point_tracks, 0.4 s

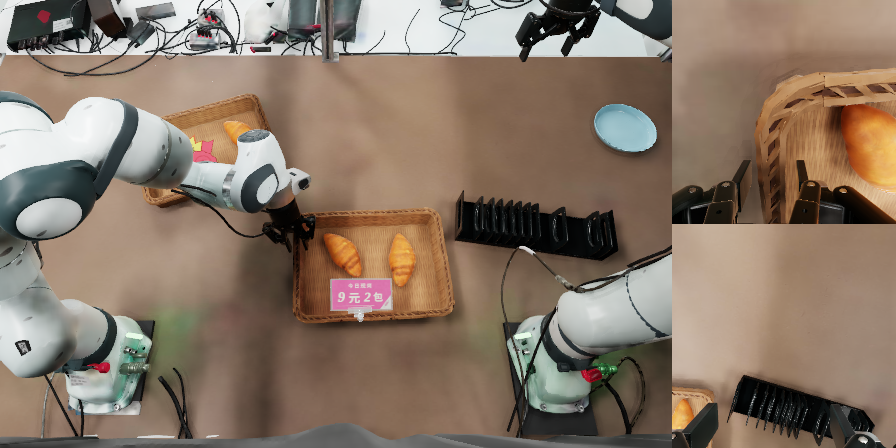R 451 -364 912, 3 47 88, 99 -15 5, 88. L -102 58 1115, 20 70 69, 98 -13 -15, 41. Camera 1075, 0 -43 -90
0: (568.3, 5.7, 0.806)
1: (518.9, 60.0, 0.910)
2: (566.5, 53.6, 0.915)
10: (285.0, 213.7, 1.033)
11: (308.8, 244.5, 1.111)
12: (286.7, 247.4, 1.120)

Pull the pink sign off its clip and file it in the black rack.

10: (285.4, 214.3, 1.034)
11: (301.8, 245.9, 1.115)
12: (294.6, 246.9, 1.118)
